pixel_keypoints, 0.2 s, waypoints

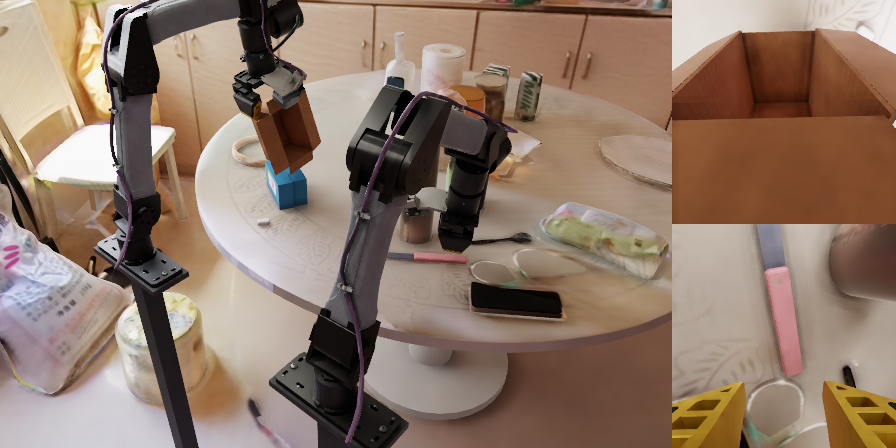R 222 25 1110, -3 67 74, 25 -72 65, 44. L -136 -246 1227, 11 71 70, -70 55 -45, 72. Camera 730, 0 -82 -57

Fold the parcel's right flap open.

R628453500614536502618504498 L423267497431363475458338474
